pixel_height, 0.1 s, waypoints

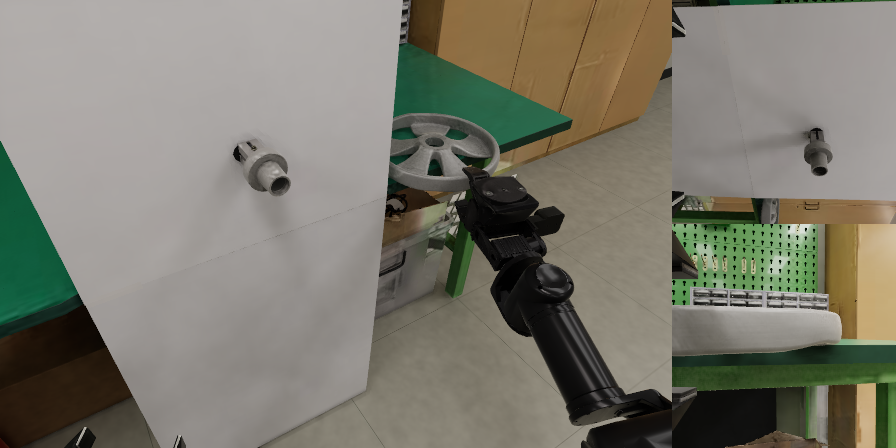R 270 553 810, -24 0 97, 0 100 0, 77. L -235 538 281, 7 -6 100, 100 0 -7, 105. Camera 559, 0 63 78, 100 0 0

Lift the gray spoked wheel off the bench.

R463183008500500500499
